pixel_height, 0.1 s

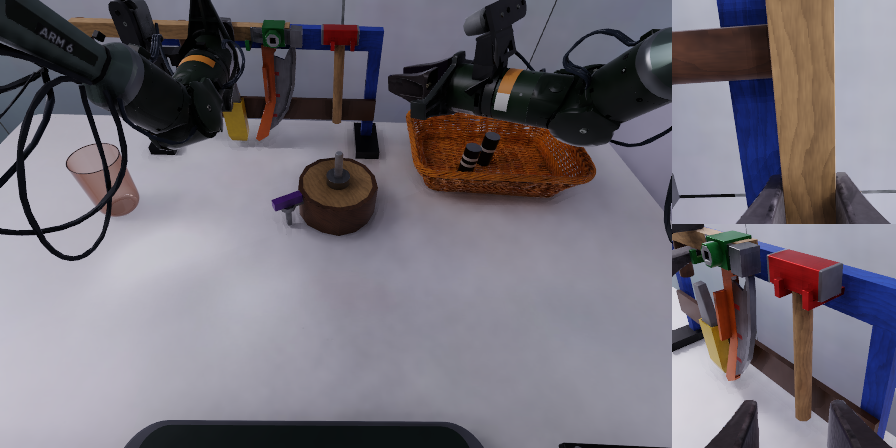R 103 247 482, -74 23 63, 66 3 75, 29. L -160 229 568, -1 0 100, 0 -100 0, 20. Camera 439, 2 76 65, 100 -3 0

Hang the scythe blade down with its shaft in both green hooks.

R405079192500500500501 L223033211500500500520
